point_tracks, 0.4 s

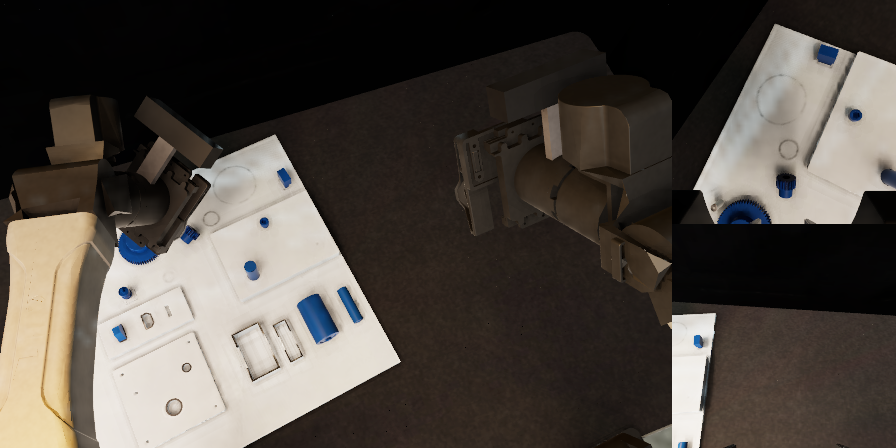R 167 -42 597, -30 -39 87, 91 -38 15, 73. L -212 2 711, 22 -6 97, 78 61 -14, 32. Camera 756, 1 -37 -93
0: (569.0, 228.8, 0.493)
1: (454.9, 200.6, 0.590)
2: (531.6, 168.5, 0.605)
10: (108.7, 232.8, 0.594)
11: (182.7, 238.1, 0.707)
12: (152.1, 213.1, 0.714)

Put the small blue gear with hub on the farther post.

0: (569.0, 228.7, 0.493)
1: (454.9, 200.6, 0.590)
2: (531.6, 168.5, 0.605)
10: (113.2, 235.5, 0.624)
11: (185.4, 245.8, 0.734)
12: (158.1, 220.5, 0.745)
